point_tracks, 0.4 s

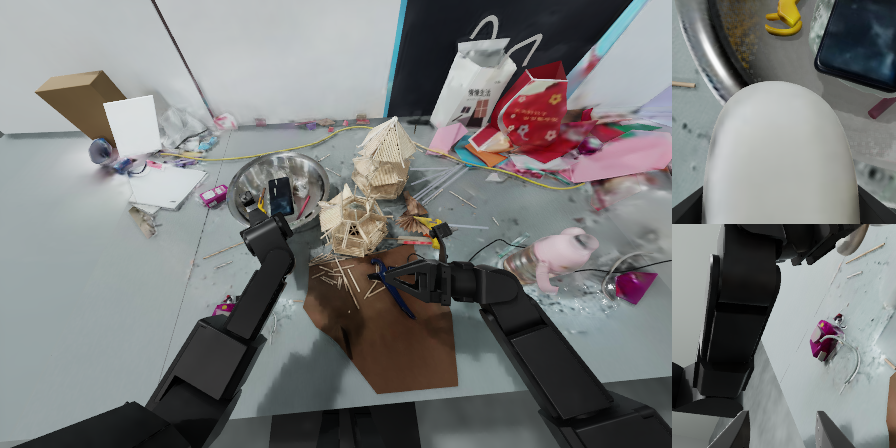R 106 102 406, -98 -1 21, 21 5 98, 30. L -185 22 575, -29 -2 96, 84 -48 24, 61. Base. Camera 650, -1 -49 -87
0: (460.1, 281.1, 0.381)
1: (392.0, 279.6, 0.382)
2: (390.8, 274.6, 0.430)
10: (267.0, 235.2, 0.460)
11: (281.5, 224.8, 0.585)
12: (253.9, 239.4, 0.565)
base: (0.000, 0.000, 0.000)

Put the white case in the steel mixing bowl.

0: (460.0, 281.2, 0.381)
1: (391.9, 279.7, 0.381)
2: (390.6, 274.5, 0.431)
10: (267.8, 217.3, 0.481)
11: (281.2, 211.1, 0.604)
12: (256.5, 222.8, 0.587)
